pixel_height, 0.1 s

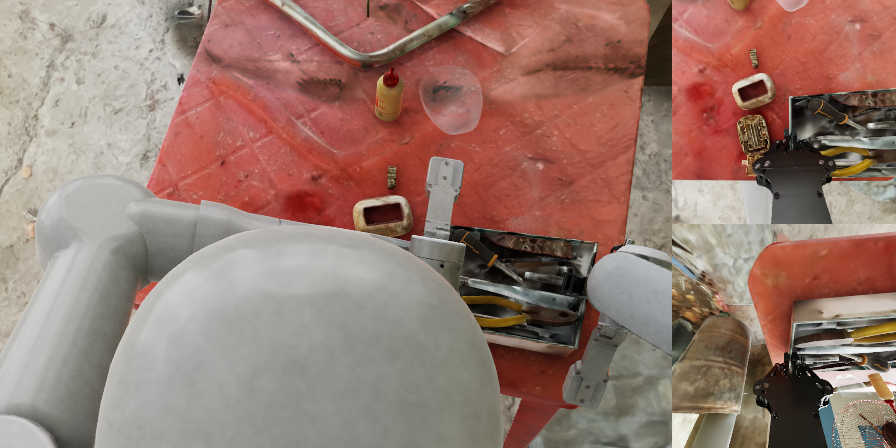R 336 1054 374, 10 94 33, -96 0 29, 4. L 121 1057 411, 8 91 41, 98 0 -19, 4. Camera 1108, 0 91 41, 100 0 0

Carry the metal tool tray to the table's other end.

R590291059500500500509 L426265056500500500509
